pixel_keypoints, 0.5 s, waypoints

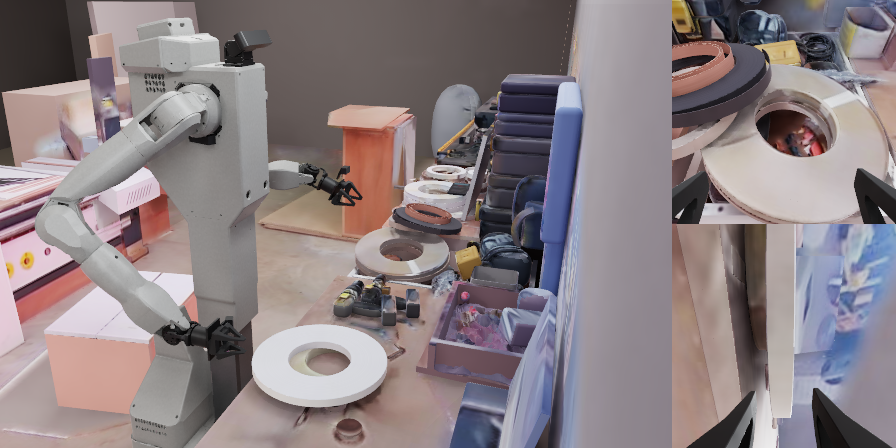R -260 333 1653, 94 12 -32, 1 -94 -35, 34. L 77 -91 2309, 86 49 -16, -35 32 -88, 89. Camera 922, 0 -94 -34

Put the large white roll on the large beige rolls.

R377669497416693496415670498 L492443500515471500523459500
